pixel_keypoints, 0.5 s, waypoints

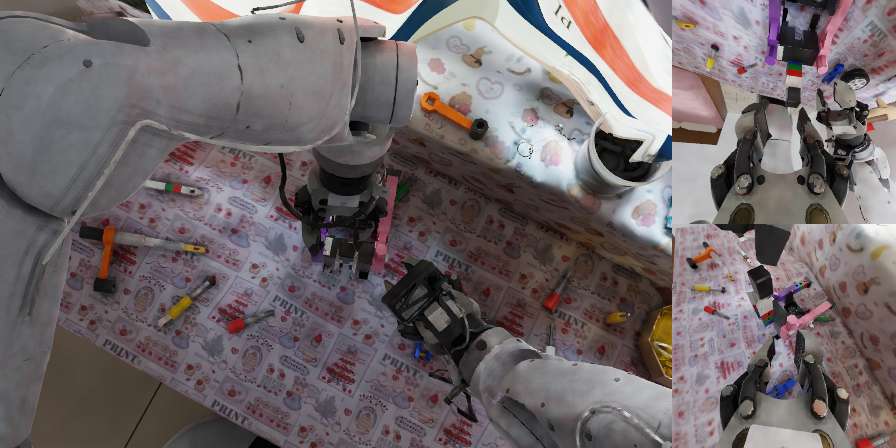R 79 68 931, -58 -53 62, 73 -68 11, 27. L 3 16 870, -8 60 80, 100 6 6, 36. Camera 1030, 0 -23 -97

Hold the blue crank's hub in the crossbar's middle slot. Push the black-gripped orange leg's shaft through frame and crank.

R634629481559613506572556500 L463515446485555476436582466
